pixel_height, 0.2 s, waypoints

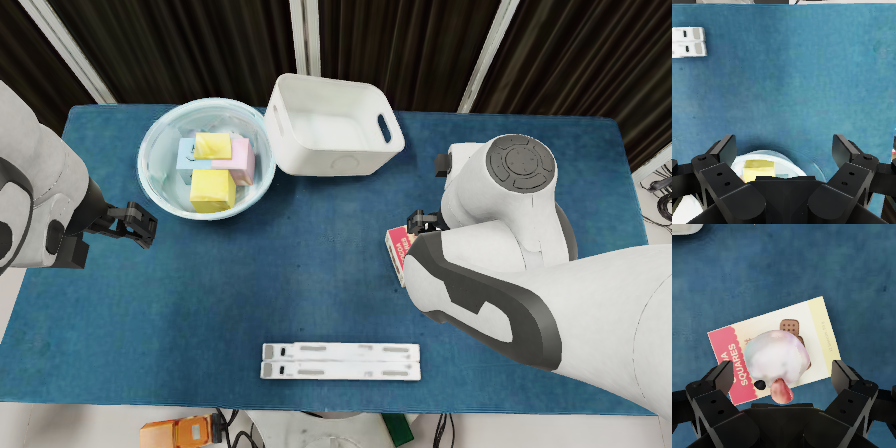R 193 740 293, 1 99 16, 100 -1 -2, 85. L -291 588 221, 0 100 1, -100 0 3, 85. Camera 859, 1 92 38, 100 -1 0

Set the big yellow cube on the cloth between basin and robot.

R452228158498499501499 L140213237498497500500
